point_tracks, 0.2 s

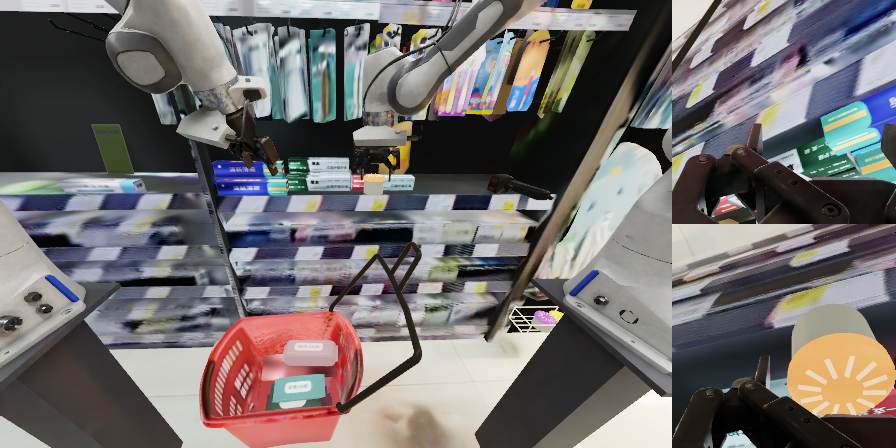R 134 -148 736, 8 79 60, -97 -8 24, 87. L -195 -143 583, 17 60 79, -85 -32 42, 88. Camera 268, 1 -88 -48
0: (376.8, 144.3, 0.664)
1: (391.8, 180.9, 0.724)
2: (359.9, 179.8, 0.749)
10: (240.0, 128.7, 0.489)
11: (249.4, 166.6, 0.606)
12: (277.8, 175.3, 0.561)

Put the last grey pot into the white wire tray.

0: (376.0, 145.5, 0.670)
1: (389.7, 182.1, 0.730)
2: (359.0, 180.6, 0.752)
10: (240.1, 128.8, 0.489)
11: (249.4, 166.7, 0.606)
12: (277.8, 175.3, 0.561)
